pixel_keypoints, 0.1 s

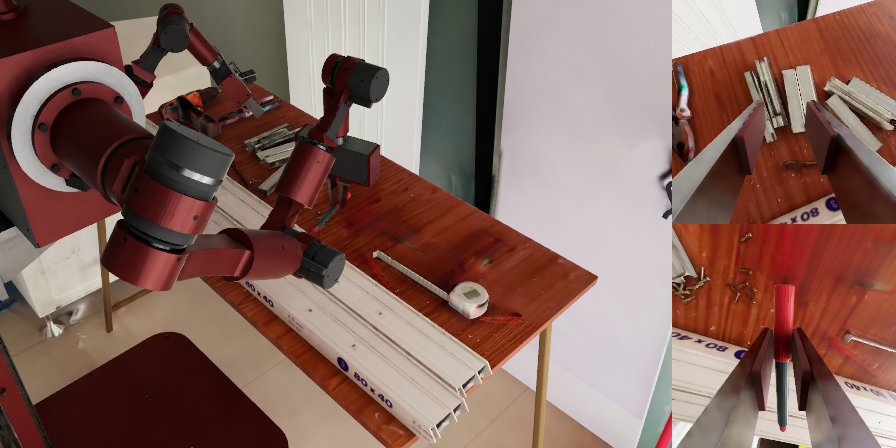R 5 -49 1315, 2 75 66, 88 30 -37, 14. L -192 -277 1551, 51 53 68, 38 57 -73, 32. Camera 873, 0 -79 -62

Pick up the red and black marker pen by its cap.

R490377521490447519497453520 L390288470425348469422335467
